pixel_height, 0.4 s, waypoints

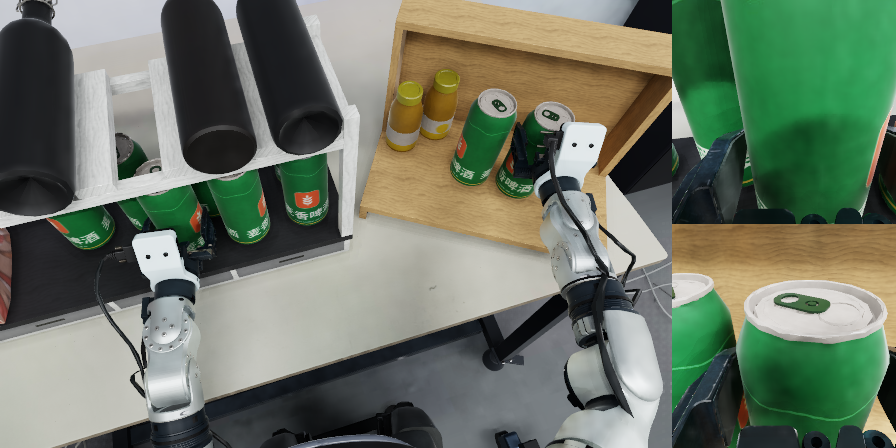R 301 512 453, 6 6 100, 100 1 -6, 68. L -219 553 329, -15 4 99, 99 0 15, 68. Camera 681, 0 87 50, 100 0 0

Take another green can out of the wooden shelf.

R542128171500499499484 L182218127499501501511
